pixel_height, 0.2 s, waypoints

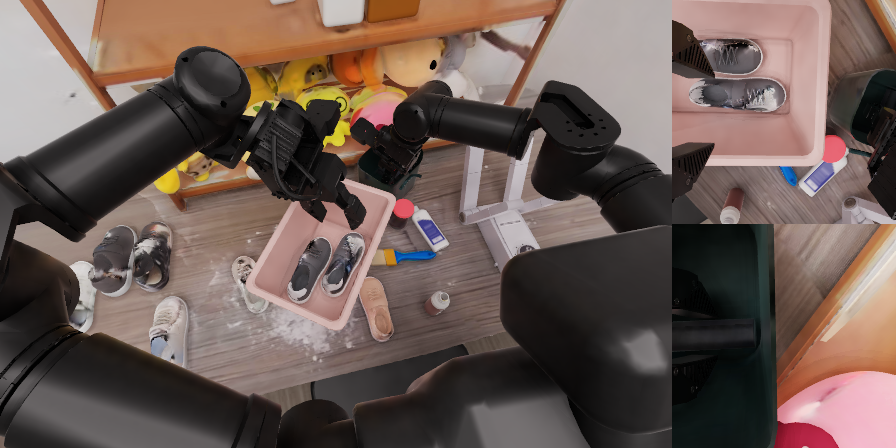R 170 746 555, 13 94 33, 63 -33 70, 36. L 4 532 291, 24 97 1, 90 -22 -37, 62. Camera 781, 0 88 47, 100 0 0

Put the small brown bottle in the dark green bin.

R396168071500500501501 L338219249500500500501
